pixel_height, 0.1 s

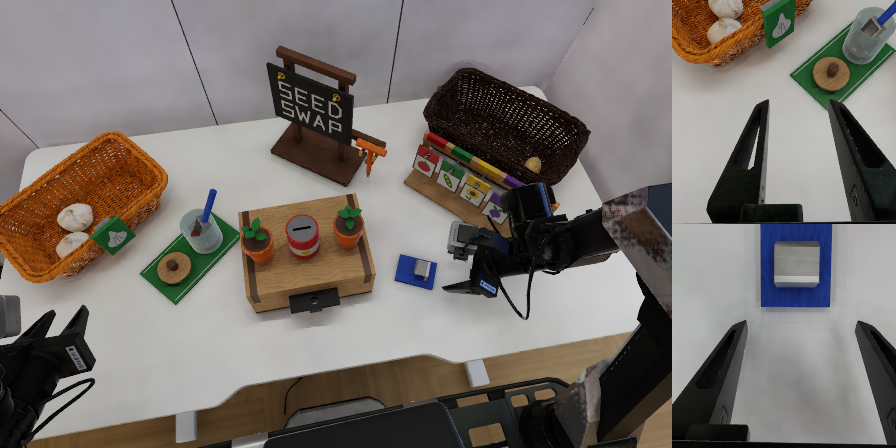R 209 706 278, -56 81 16, 26 -1 97, 71. L -354 543 147, -14 53 83, 98 -1 17, 39. Camera 757, 0 89 46, 100 0 0

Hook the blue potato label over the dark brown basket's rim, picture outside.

R447271037499500499501 L065317214500500500501
